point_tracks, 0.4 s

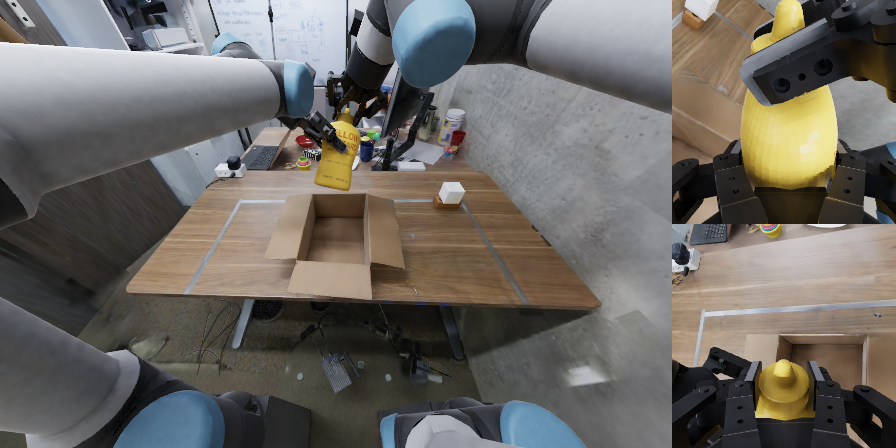R 24 -255 487, -29 28 92, 95 18 24, 35. L 5 -182 496, 77 57 28, 22 18 -96, 54. Camera 615, -2 -69 -72
0: (367.7, 68.4, 0.377)
1: (335.3, 114.0, 0.480)
2: (356.8, 121.1, 0.494)
10: (297.3, 113.7, 0.462)
11: (341.6, 146.4, 0.461)
12: (334.8, 151.7, 0.531)

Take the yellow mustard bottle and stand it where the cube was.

0: (367.7, 68.2, 0.377)
1: (340.7, 115.7, 0.484)
2: (351.5, 119.2, 0.490)
10: (297.3, 113.7, 0.462)
11: (339.6, 148.0, 0.480)
12: (336.4, 150.4, 0.512)
